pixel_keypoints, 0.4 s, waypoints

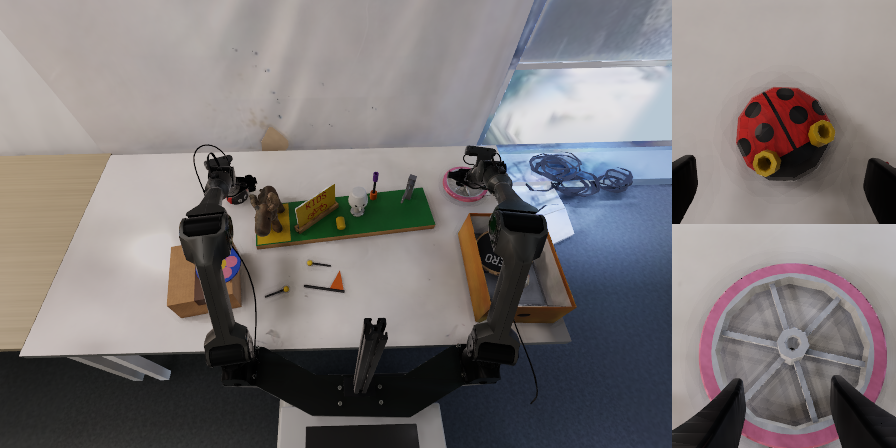R 436 -141 1141, 11 0 99, 98 16 -11, 49. L -338 -110 1153, -15 8 99, 95 -27 16, 97. Camera 966, -1 -55 -84

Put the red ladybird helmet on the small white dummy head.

R644427506621430506646435504 L393440500417443501379458499
